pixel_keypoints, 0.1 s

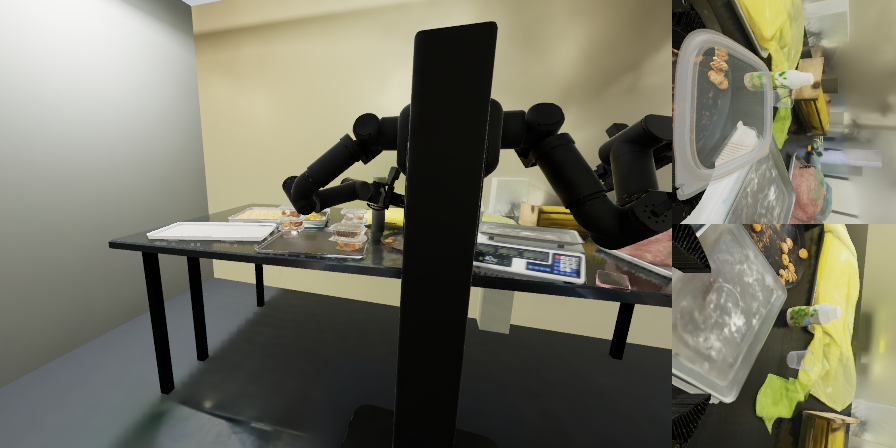R 820 -107 1008, -7 38 92, 100 2 7, 105. L 376 -74 1303, 91 20 36, 32 20 -93, 95. Camera 391, 1 -98 -21

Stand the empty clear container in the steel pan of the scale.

L569465498599478496586473489
